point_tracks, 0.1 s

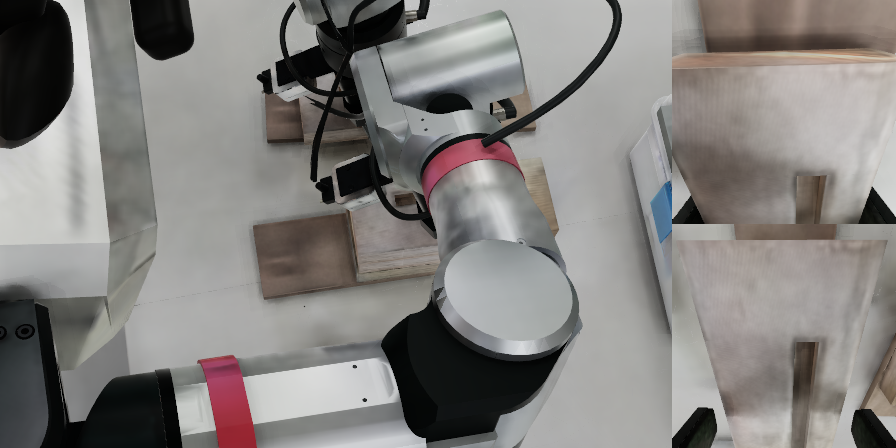R 114 -27 952, 16 35 92, -14 -92 38, 85. L 44 -142 1091, 12 36 93, -11 -92 37, 81. Camera 988, 0 -38 -93
0: (444.5, 143.7, 0.842)
1: (462.0, 245.8, 0.933)
2: (442.5, 148.6, 0.972)
10: (365.4, 40.0, 0.980)
11: (370.1, 58.2, 1.110)
12: (381.4, 137.1, 1.073)

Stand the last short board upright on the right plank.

0: (445.5, 144.1, 0.841)
1: (463.8, 246.8, 0.931)
2: (443.8, 148.8, 0.971)
10: (365.9, 39.1, 0.981)
11: (370.7, 62.4, 1.108)
12: (380.5, 131.4, 1.075)
